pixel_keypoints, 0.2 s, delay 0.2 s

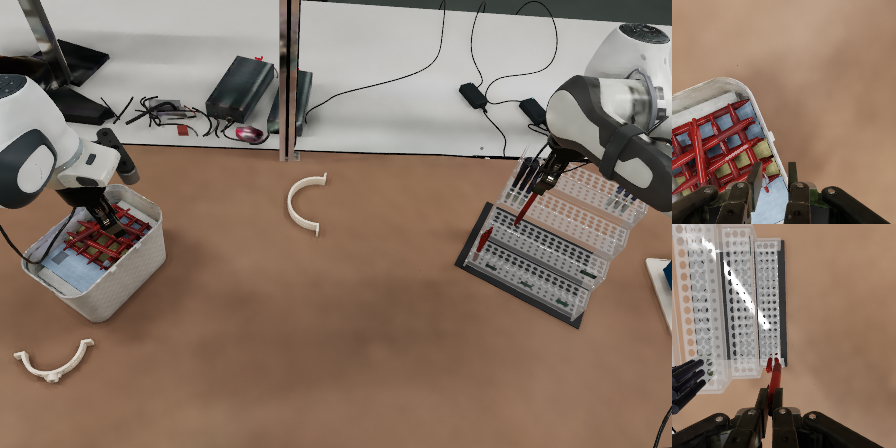R 402 -72 1017, -10 58 81, -50 67 -55, 9. L -418 5 982, 10 55 83, 59 64 -49, 25. Camera 1097, 9 -57 -82

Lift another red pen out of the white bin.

R714403571692457562689466568 L226436509257506510247486504
